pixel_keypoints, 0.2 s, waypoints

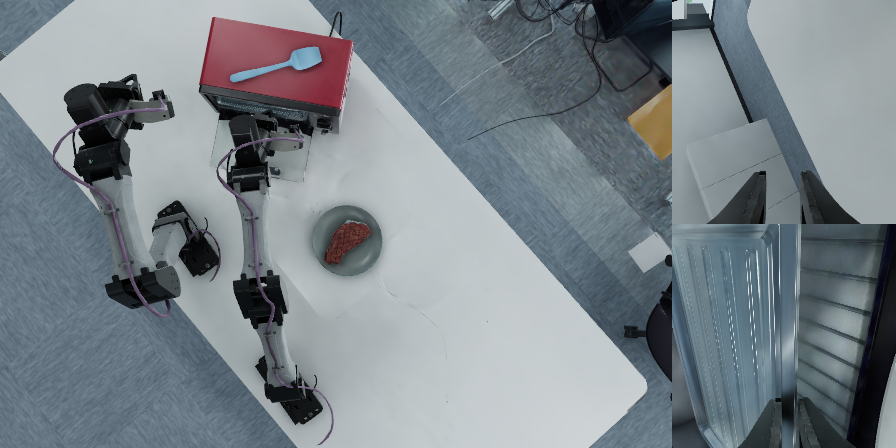R -164 -262 1243, 13 -72 69, -10 68 73, 7. L -425 -296 1074, 4 -77 64, -5 63 77, 15. Camera 1358, 0 -7 -100

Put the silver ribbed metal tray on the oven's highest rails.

R423377502434328505434338501 L280345499301301501296277497
